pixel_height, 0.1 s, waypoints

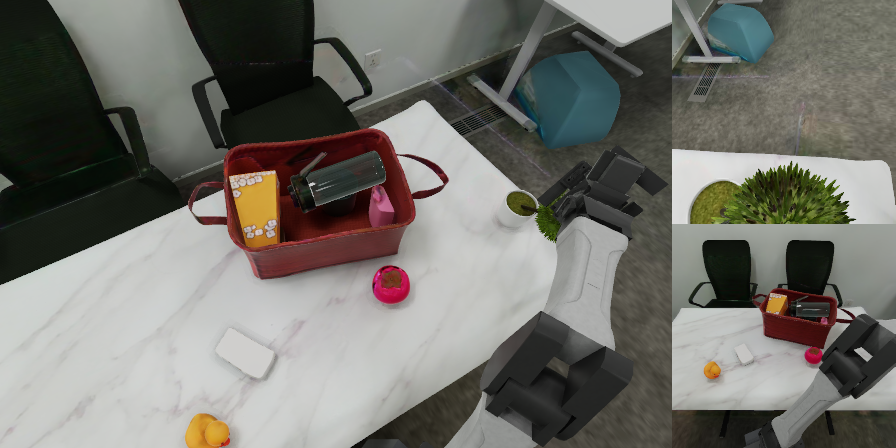R 467 619 385, 58 61 54, 62 11 -78, 74. Camera 775, 0 86 51, 100 0 0

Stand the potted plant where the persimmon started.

R567216155498499501500
